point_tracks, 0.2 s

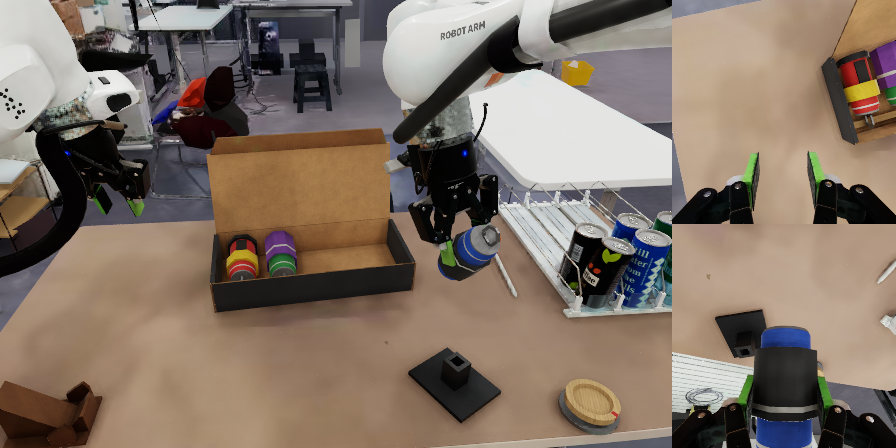R 189 39 691, 25 93 26, 88 -34 34, 58. L -337 -28 746, 3 63 77, 99 6 -9, 45. Camera 564, 0 -86 -52
0: (450.1, 171.9, 0.659)
1: (444.3, 260.8, 0.677)
2: (486.4, 241.7, 0.704)
10: (87.9, 148.7, 0.653)
11: (141.2, 207.4, 0.743)
12: (101.6, 205.3, 0.749)

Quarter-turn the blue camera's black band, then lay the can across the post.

0: (436.7, 167.1, 0.669)
1: (425.6, 252.7, 0.698)
2: (468.2, 235.6, 0.722)
10: (86.6, 148.8, 0.651)
11: (140.6, 207.5, 0.741)
12: (101.2, 205.4, 0.747)
